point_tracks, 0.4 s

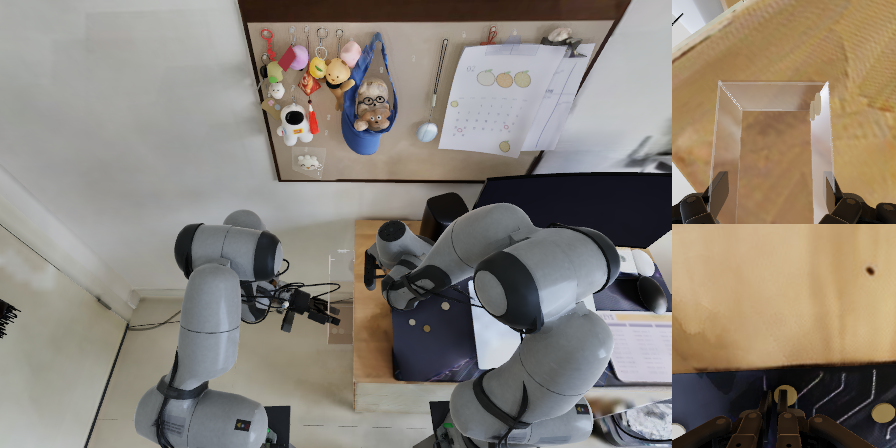R 202 211 1232, 18 56 81, 7 -83 55, 10. L 10 309 1281, 92 38 6, 0 -16 99, 81. Camera 1159, -3 -56 -83
0: (397.5, 273.3, 1.135)
1: (399.6, 294.7, 1.224)
2: (399.4, 286.0, 1.241)
10: (305.4, 304.2, 1.273)
11: (338.9, 311.6, 1.331)
12: (339.2, 323.9, 1.231)

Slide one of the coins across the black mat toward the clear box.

0: (383.6, 273.6, 1.157)
1: (387.4, 295.0, 1.245)
2: (387.4, 286.5, 1.262)
10: (305.4, 304.3, 1.273)
11: (339.0, 313.9, 1.311)
12: (339.2, 321.4, 1.250)
